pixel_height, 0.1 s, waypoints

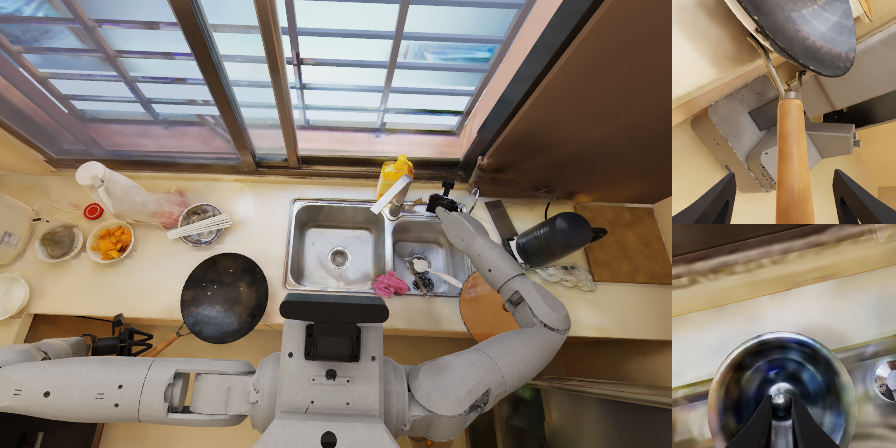R 436 1226 581, 15 82 55, 96 1 -27, 12. L -619 1200 42, 89 43 13, 43 -72 -55, 59. Camera 1281, 1 93 37, 100 -1 0

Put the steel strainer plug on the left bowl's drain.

R435211053497481498488 L143335094505506507501
